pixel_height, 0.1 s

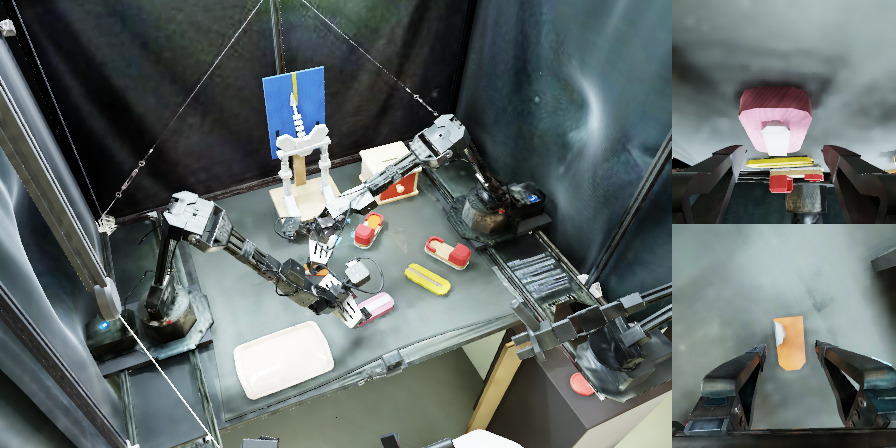R -65 1117 900, -29 96 4, 13 -1 99, 52. L 61 1115 757, 60 71 37, -53 0 85, 61. Camera 1153, 0 73 68, 100 0 0

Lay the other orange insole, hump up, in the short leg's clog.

R313264034500499501501 L362307036501501500501
